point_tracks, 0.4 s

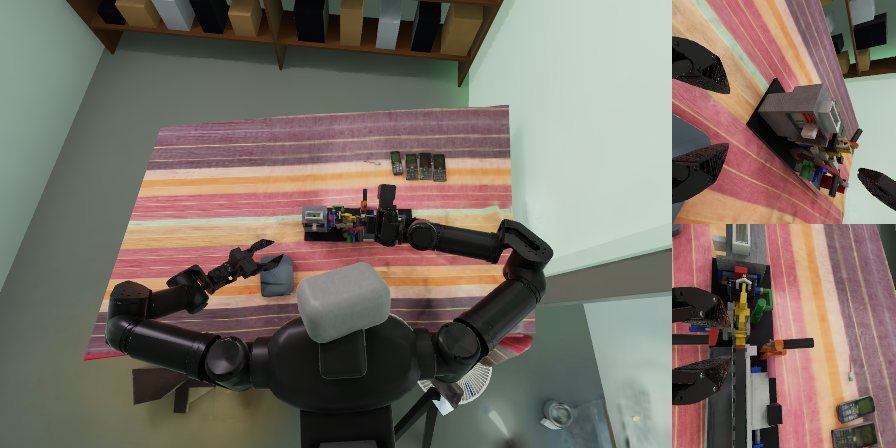R 108 -15 1159, -16 -13 98, 98 7 17, 31. L -222 95 1232, 71 -36 61, 60 76 -25, 57. Camera 1286, -2 -30 -96
0: (375.8, 224.0, 1.042)
1: (359.4, 219.3, 1.155)
2: (373.3, 220.3, 1.163)
10: (249.9, 262.6, 1.159)
11: (283.1, 257.0, 1.222)
12: (271.9, 241.2, 1.242)

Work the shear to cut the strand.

0: (373.8, 216.6, 1.042)
1: (359.1, 211.7, 1.157)
2: (373.4, 212.6, 1.163)
10: (249.9, 262.6, 1.159)
11: (283.2, 257.1, 1.222)
12: (271.8, 241.0, 1.242)
